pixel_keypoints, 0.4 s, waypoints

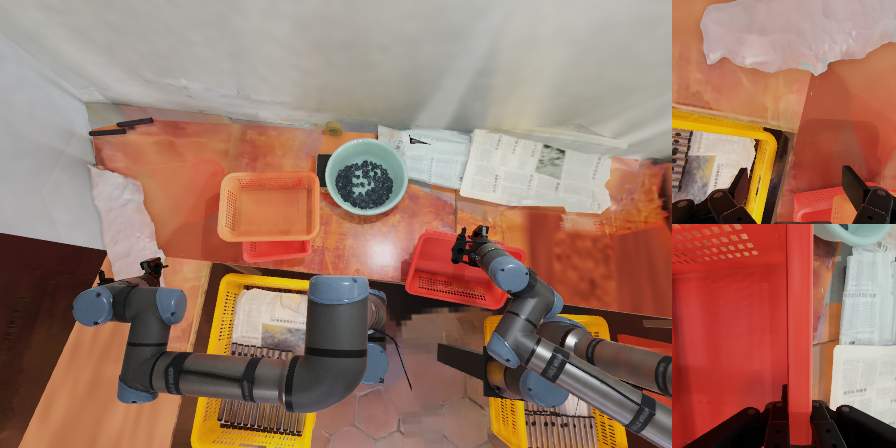R 434 50 1062, 11 -23 97, 16 -96 -24, 12. L -491 168 962, -3 1 100, -13 -99 1, 88. Camera 1231, 0 -27 -96

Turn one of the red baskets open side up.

R643483591629504575629495587 L311598500330559500335613500
